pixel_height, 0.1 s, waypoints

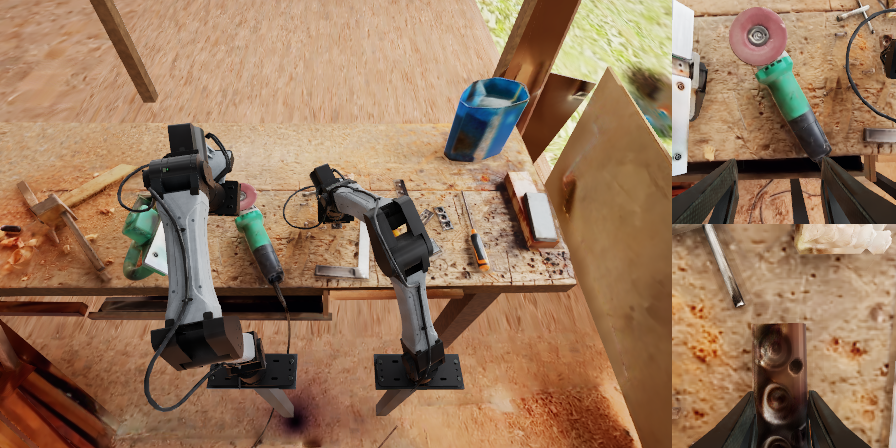R 5 891 624, 2 91 41, 100 -3 3, 31. L -237 618 462, 0 89 45, 100 1 -1, 51. Camera 918, 0 83 56, 100 -1 0

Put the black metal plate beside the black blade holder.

R343194107505501504469 L224204301500500501501
